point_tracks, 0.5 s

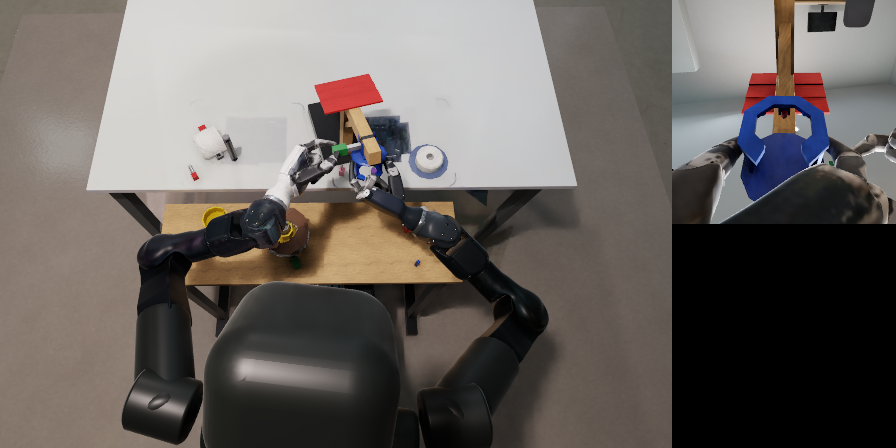R 67 -133 952, -22 -96 18, -97 21 -11, 57, tips 0 78 171, 6 150 175, -6 102 117, -26 105 118, -44 107 116. L 3 -152 903, 91 -39 -10, -25 -74 63, 16, tips -6 85 180, -5 127 183, 9 98 122, 27 101 123, 45 104 119. Camera 1085, 0 -37 -93
0: (381.3, 215.5, 0.931)
1: (384.9, 158.3, 0.957)
2: (350.2, 165.2, 0.948)
3: (0.000, 0.078, 0.171)
4: (0.006, 0.150, 0.175)
5: (-0.006, 0.102, 0.117)
6: (-0.026, 0.105, 0.118)
7: (-0.044, 0.107, 0.116)
10: (283.7, 172.9, 0.915)
11: (335.1, 143.3, 0.914)
12: (339.5, 154.7, 0.891)
13: (-0.006, 0.085, 0.180)
14: (-0.005, 0.127, 0.183)
15: (0.009, 0.098, 0.122)
16: (0.027, 0.101, 0.123)
17: (0.045, 0.104, 0.119)

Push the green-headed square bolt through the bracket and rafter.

0: (380.7, 215.8, 0.931)
1: (373.7, 160.6, 0.954)
2: (359.4, 163.6, 0.950)
10: (285.8, 171.7, 0.915)
11: (338.3, 144.8, 0.910)
12: (340.8, 151.0, 0.897)
